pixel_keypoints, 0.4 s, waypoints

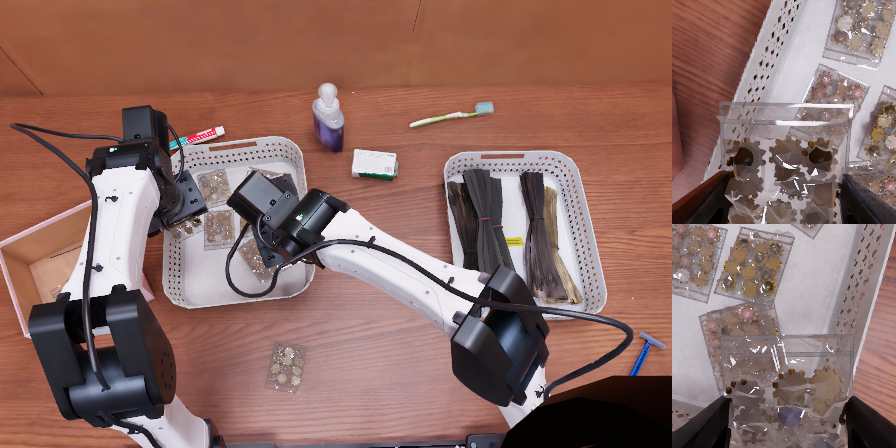R -83 23 831, -18 5 98, 92 -33 19, 52. L -264 -13 841, -8 23 97, 88 -45 18, 52. Camera 896, 0 -42 -91

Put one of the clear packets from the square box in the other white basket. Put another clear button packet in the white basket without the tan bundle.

R458514520442525521459515512 L356458592380485573364489586
